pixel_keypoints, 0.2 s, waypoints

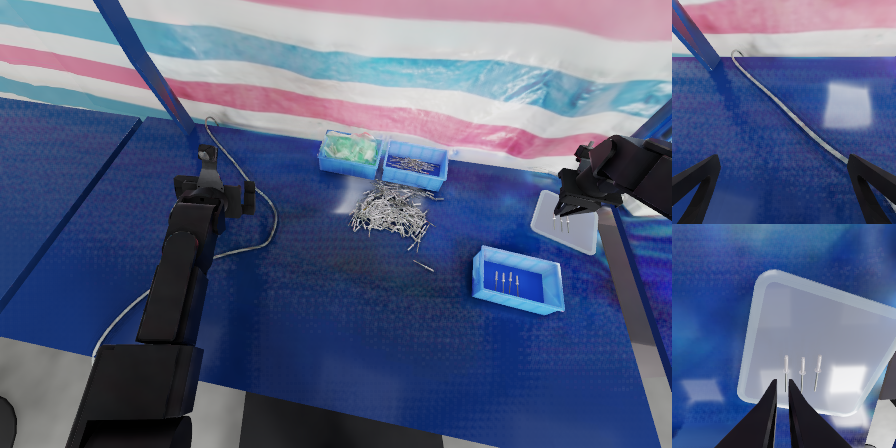R 491 -28 652, -1 52 85, 96 25 -14, 9. L -236 -85 634, -6 -48 88, 99 7 11, 99. Base. Camera 584, 1 -50 -86

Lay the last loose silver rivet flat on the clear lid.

R781418442718471455749482446 L372477500
